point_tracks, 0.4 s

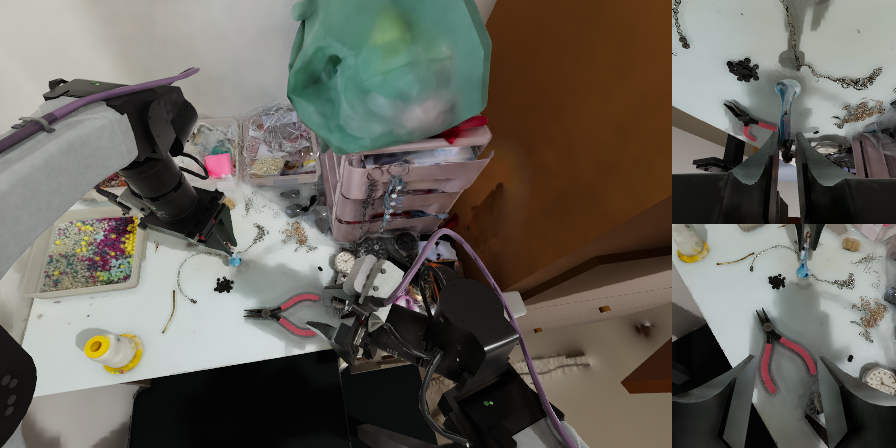R -18 116 463, -89 -28 35, 43 -78 46, 50. L -174 34 524, 8 55 83, 34 -80 49, 13. Camera 564, 8 -47 -88
0: (406.7, 342.7, 0.421)
1: (311.0, 331.2, 0.447)
2: (333.6, 285.7, 0.480)
10: (191.0, 198.8, 0.424)
11: (229.9, 237.0, 0.532)
12: (219.2, 254.5, 0.516)

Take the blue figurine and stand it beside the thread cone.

0: (406.7, 342.7, 0.421)
1: (311.0, 331.1, 0.447)
2: (333.6, 285.8, 0.479)
10: (189.0, 196.4, 0.417)
11: (227.0, 238.1, 0.523)
12: (220.4, 248.9, 0.513)
